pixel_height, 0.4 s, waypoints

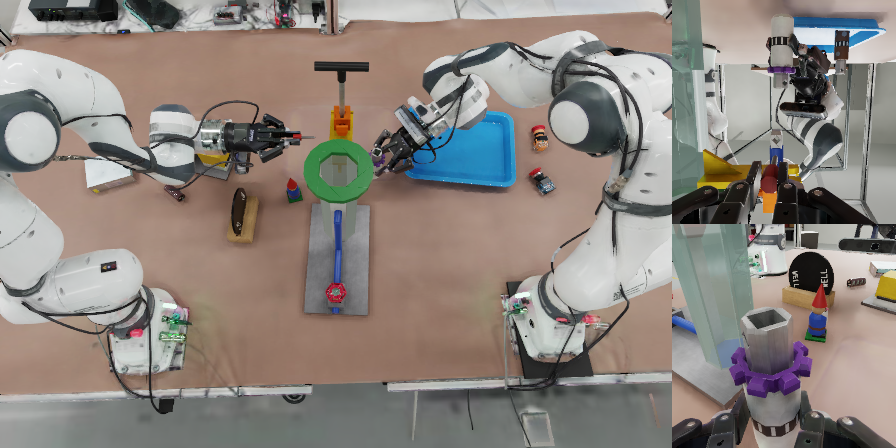R 93 1035 583, -77 47 -43, -50 -3 86, 40. L -117 882 582, 100 0 -2, 2 0 100, 14. Camera 1120, -2 93 37, 100 2 0

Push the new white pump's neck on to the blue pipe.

R348166096498451497460 L295137239500500500486
